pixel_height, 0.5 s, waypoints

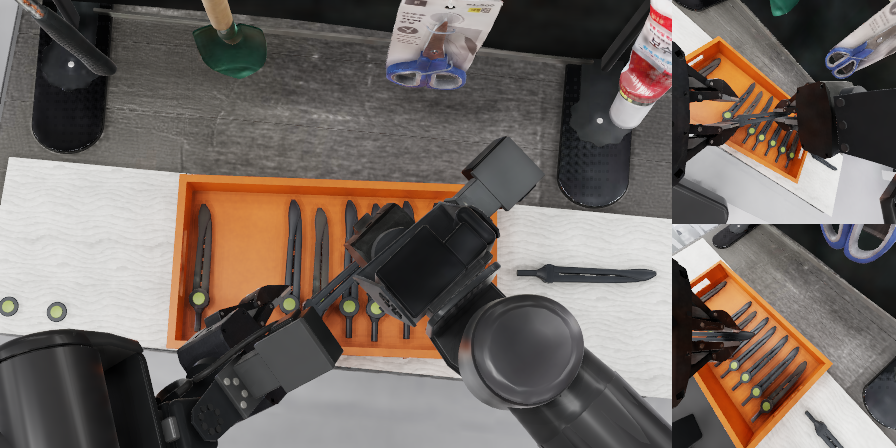R 36 855 151, -18 96 20, 66 26 -70, 13. L -47 836 90, 38 76 52, 56 27 -79, 29. Camera 950, 0 98 21, 100 0 0

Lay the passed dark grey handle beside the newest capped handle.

R357253096500500500488 L284321122507492491501
